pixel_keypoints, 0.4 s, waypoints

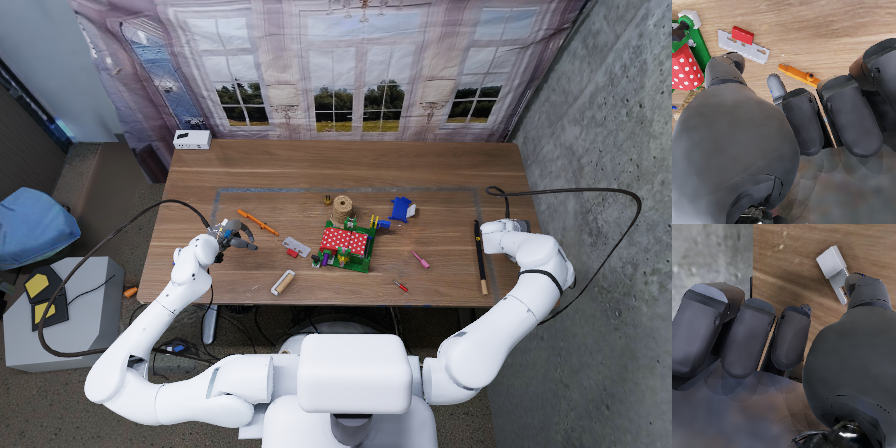R 630 87 1427, 41 75 51, -70 62 -35, 40, tips -69 -136 234, -65 -186 235, -26 -135 139, -12 -144 129, 5 -151 122. L -264 66 1277, 39 59 70, -44 -55 71, 28, tips -69 149 218, -68 186 218, -32 147 125, -13 153 117, 9 153 118. Camera 1335, 1 -48 -88

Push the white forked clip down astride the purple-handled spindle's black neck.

R671513515681544512673556515r500500500 L397497501415523503420538498i500500500m500500500
